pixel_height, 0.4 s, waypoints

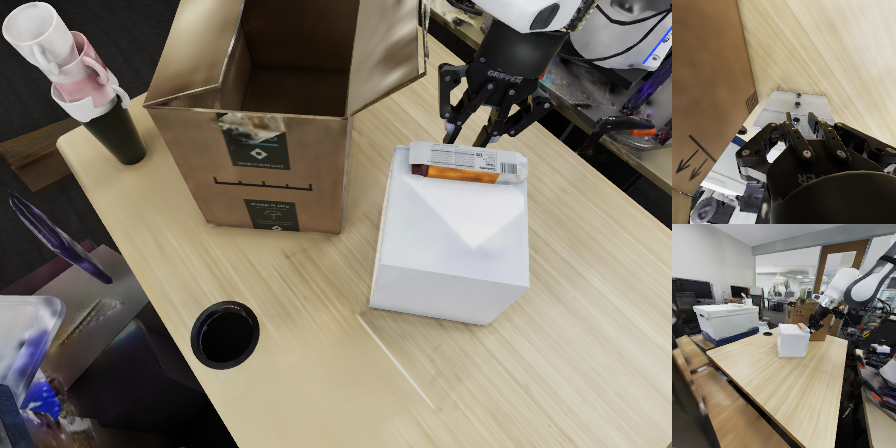R 163 467 354, -23 94 -24, 97 20 -14, 35. Camera 620, 0 89 45, 100 0 0

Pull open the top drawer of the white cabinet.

R458152143500501500500
